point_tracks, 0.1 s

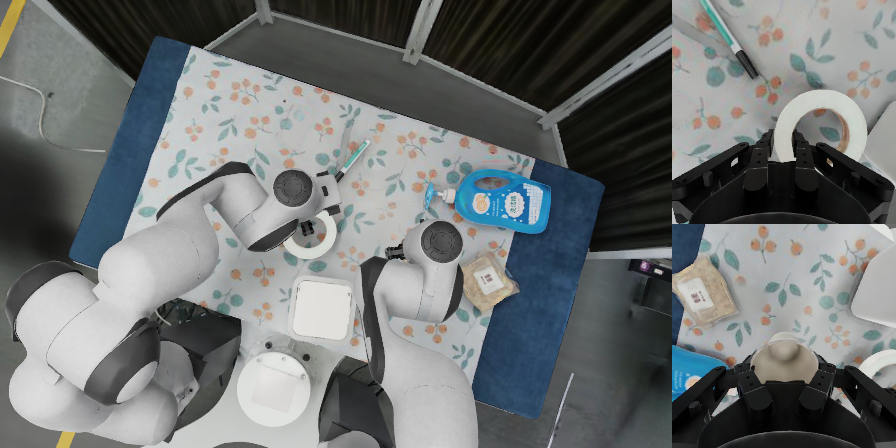R 173 59 1238, 0 9 100, -99 14 -1, 66. L -79 -30 1312, -1 10 99, 30 95 -9, 25. Camera 1372, 0 -10 -100
0: (422.4, 248.1, 1.119)
1: (433.4, 247.9, 1.239)
2: (394.8, 253.5, 1.238)
10: (299.3, 204.1, 1.193)
11: (304.9, 220.1, 1.310)
12: (299.3, 202.1, 1.314)

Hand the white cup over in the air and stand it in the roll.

0: (424.1, 247.2, 1.097)
1: (434.8, 247.3, 1.218)
2: (395.5, 253.0, 1.216)
10: (267.8, 208.6, 1.194)
11: (274.9, 219.0, 1.312)
12: (273.2, 210.7, 1.314)
